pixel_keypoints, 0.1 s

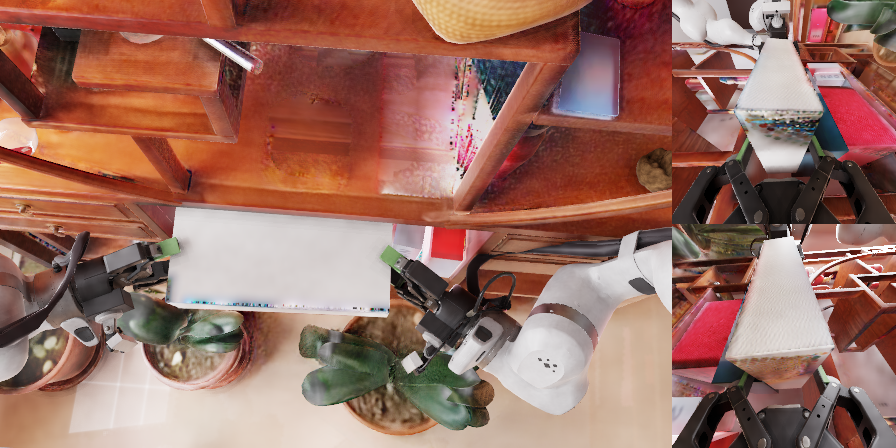R 68 53 1011, -80 -57 18, 0 -29 -96, 91. L -230 43 1014, 94 -33 10, 0 28 96, 90. Camera 1291, 0 -27 -96

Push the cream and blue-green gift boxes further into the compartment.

R629627499558573497565550496 L257584500341558501323532496
